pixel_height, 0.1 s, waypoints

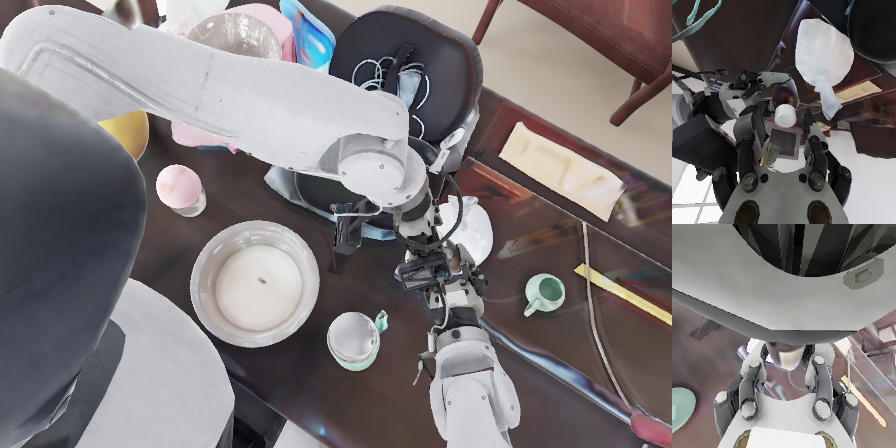R 179 813 217, -2 38 93, 89 -41 18, 48. L 148 750 224, 42 88 -20, 9 18 98, 49. Camera 1007, 0 95 32, 100 0 0

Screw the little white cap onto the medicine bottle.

R446256193500500500458 L434239258500500500499
